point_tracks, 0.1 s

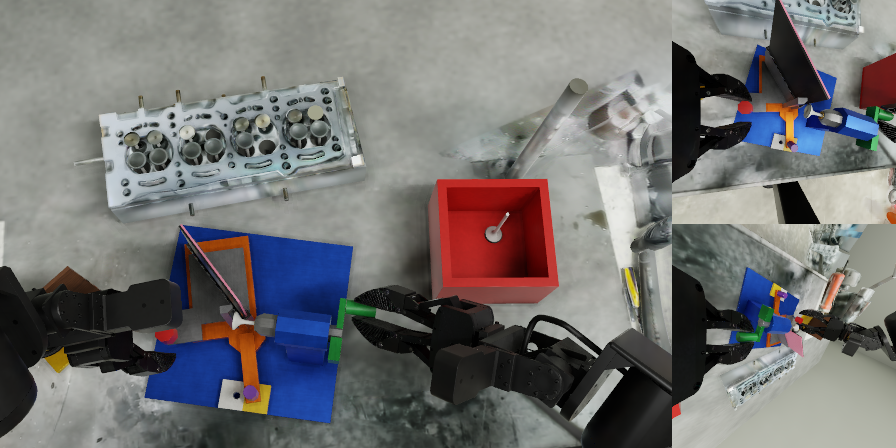R 37 107 873, -79 -19 58, 11 -98 -16, 19. L -227 150 921, 32 24 92, 14 94 -30, 39. Camera 993, 0 -32 -95
0: (452.3, 337.2, 0.803)
1: (364.4, 325.4, 0.876)
2: (368.1, 294.8, 0.869)
10: (105.4, 329.7, 0.811)
11: (163.5, 361.8, 0.912)
12: (160.4, 317.1, 0.930)

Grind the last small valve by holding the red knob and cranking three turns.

0: (452.4, 337.2, 0.803)
1: (365.3, 317.9, 0.874)
2: (367.2, 302.4, 0.871)
10: (105.7, 342.5, 0.807)
11: (163.9, 373.7, 0.908)
12: (160.9, 329.6, 0.926)
